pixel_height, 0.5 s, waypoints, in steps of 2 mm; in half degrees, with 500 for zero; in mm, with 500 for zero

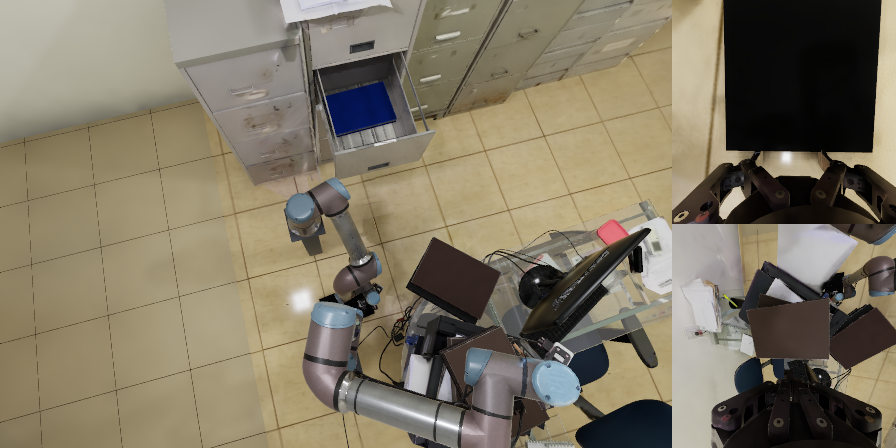R 504 971 -182, 33 93 -15, -26 25 93, 1. L 226 2299 61, 5 100 2, -37 0 93, 87. Camera 2306, 0 97 24, 100 0 0

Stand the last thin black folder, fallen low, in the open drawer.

R530380667500500500499 L361304003500510501501
